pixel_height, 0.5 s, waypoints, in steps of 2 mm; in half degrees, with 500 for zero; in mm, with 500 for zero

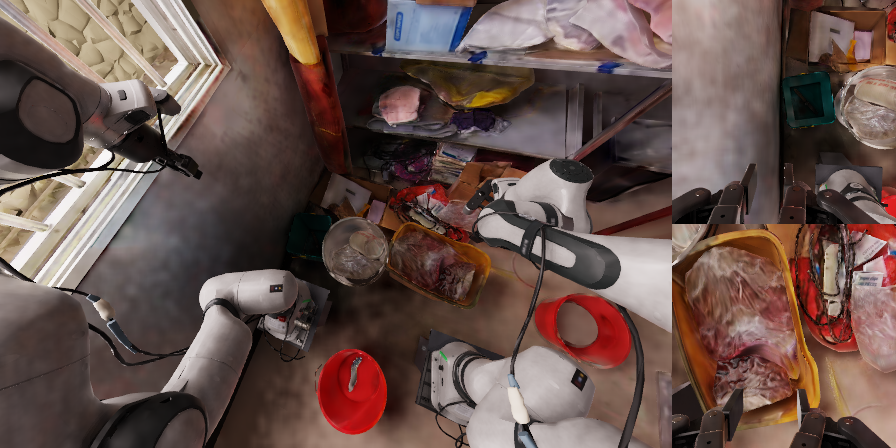R 352 768 237, -8 100 -2, 71 7 70, 49. L -425 388 309, -4 99 15, 94 9 -34, 27. Camera 1346, -16 92 36, 99 17 0

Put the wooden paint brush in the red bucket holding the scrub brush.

R478233289500500500501 L057129554500499504501
